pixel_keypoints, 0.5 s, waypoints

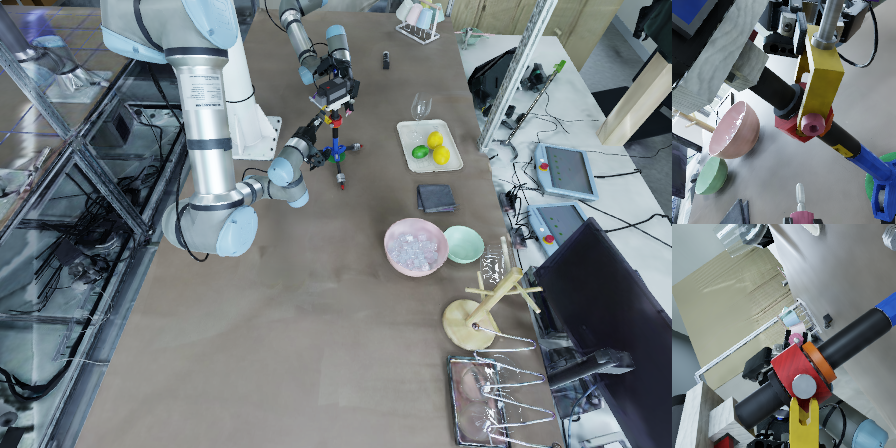R -53 -379 1211, 38 -75 55, -54 31 78, 18. L 49 -431 1300, 17 98 -12, -65 20 74, 16. Camera 1009, 0 -58 -82

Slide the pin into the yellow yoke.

R473374503489340509486344497 L508284500511331496515326505
